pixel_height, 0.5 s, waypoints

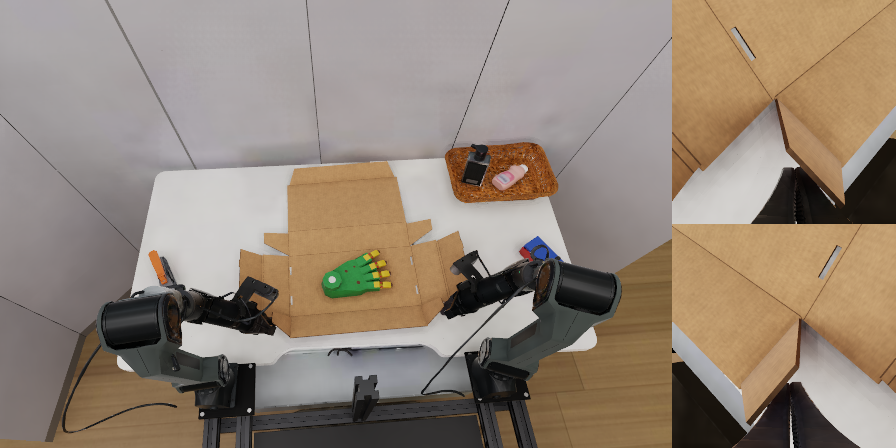R 244 992 306, -56 83 -4, 67 48 56, 0. L -184 992 269, 56 83 4, 75 -48 -45, 0. Camera 1051, -2 88 48, 100 2 0

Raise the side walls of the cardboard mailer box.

R444296105502503484500 L271311103501499515500
